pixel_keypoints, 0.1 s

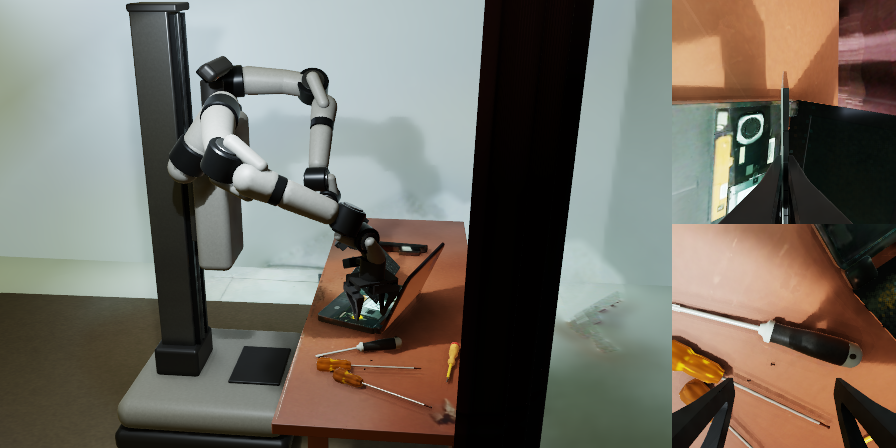R 77 201 1564, -4 94 34, 90 -11 43, 64. L 100 73 1873, 74 66 15, 65 -62 -44, 4. Camera 823, 0 -94 -34

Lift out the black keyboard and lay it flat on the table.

R538574478528653481543644475 L506484524539519535536525532
